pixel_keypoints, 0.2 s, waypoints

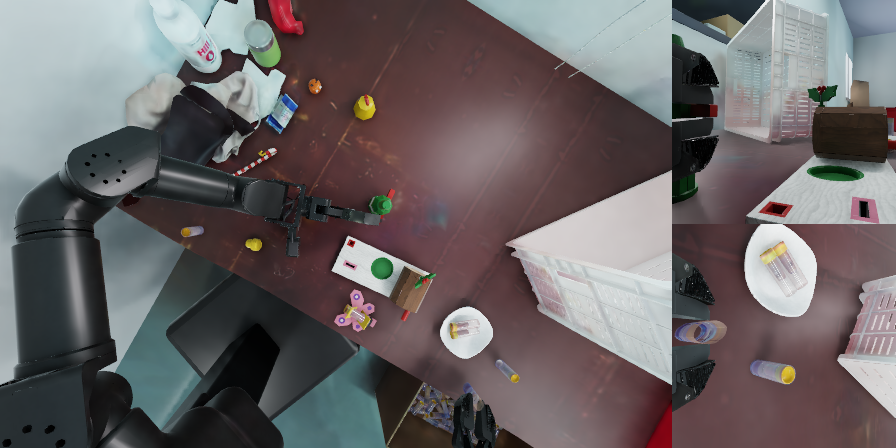R 349 446 732, 36 -64 68, 86 51 3, 23. L 93 -11 697, 98 19 -1, 2 -5 100, 12. Camera 778, 0 5 -100

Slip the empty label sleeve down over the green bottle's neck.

R645854434636759442649768441 L490479498538493492540494508
